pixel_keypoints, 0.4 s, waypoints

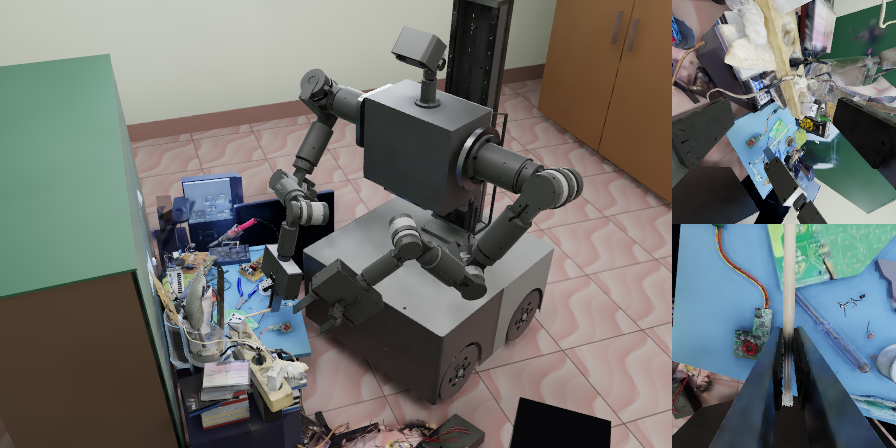R -174 232 1911, -20 87 44, -47 -48 74, 7. L -59 226 1622, -74 57 35, -67 -59 -45, 86. Base. Camera 1324, 0 -83 -56

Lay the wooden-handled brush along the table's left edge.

R450592470446654465444649464 L513600500 B500500500
